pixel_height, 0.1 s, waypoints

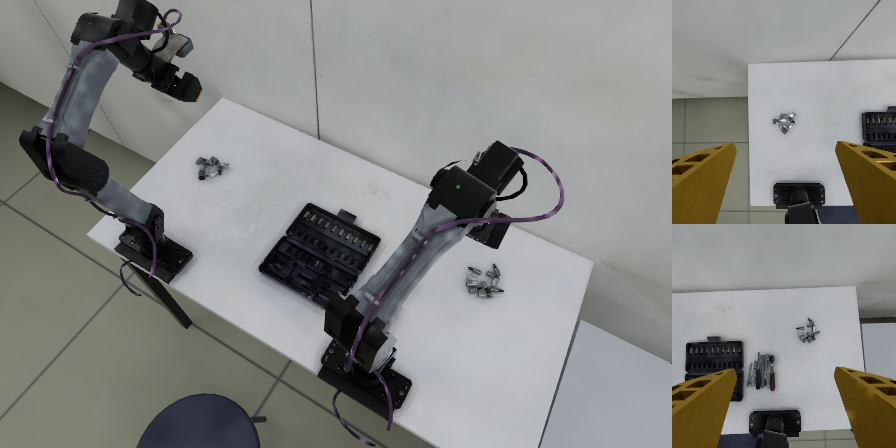R 244 715 452, 26 87 42, 85 0 -52, 93. L -367 718 816, 23 88 42, 86 1 -51, 93. Camera 1035, 0 85 52, 100 0 0

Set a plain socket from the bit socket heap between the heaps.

R467220314500500500471 L179088312500500500472
